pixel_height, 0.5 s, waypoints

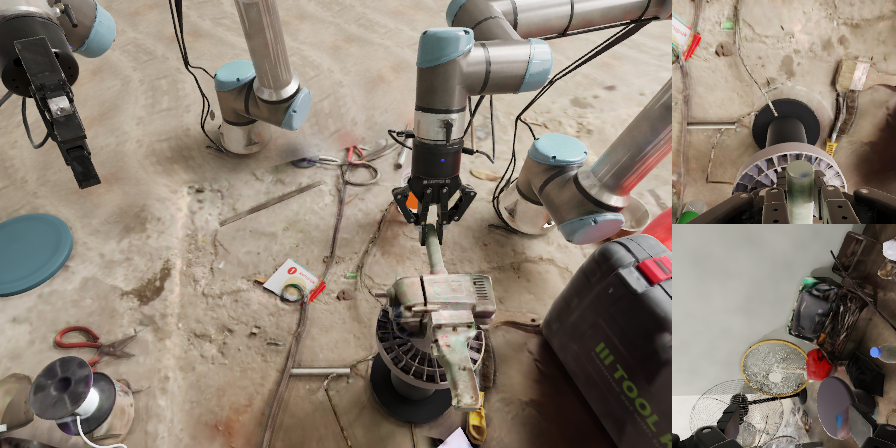R -257 338 351, 49 37 -79, -29 92 25, 88. L 159 634 487, 2 91 -42, 100 0 5, 23. Camera 943, 0 78 63, 100 0 0

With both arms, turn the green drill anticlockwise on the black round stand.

R084165605500500500499 L431236309500500500528
